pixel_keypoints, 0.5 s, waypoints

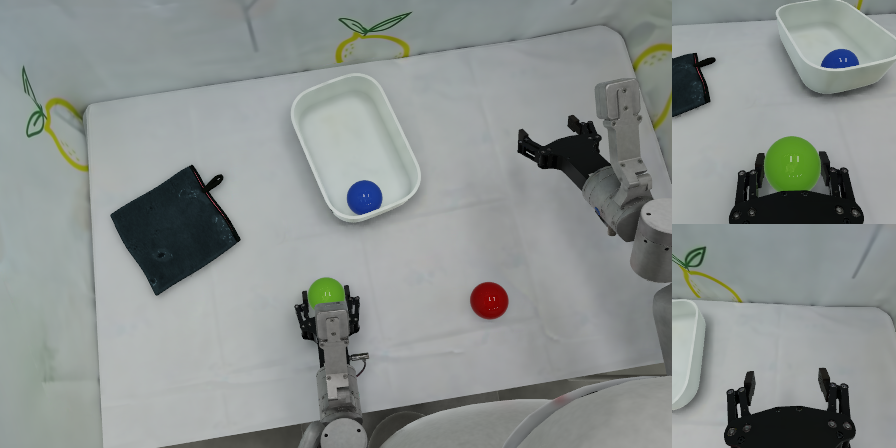R 313 -134 860, -23 -61 76, 96 -27 7, 71. L -15 119 938, -11 -70 71, 99 -13 3, 60. Camera 970, -1 -25 -97

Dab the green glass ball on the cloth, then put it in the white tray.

L472683459478584465453590466
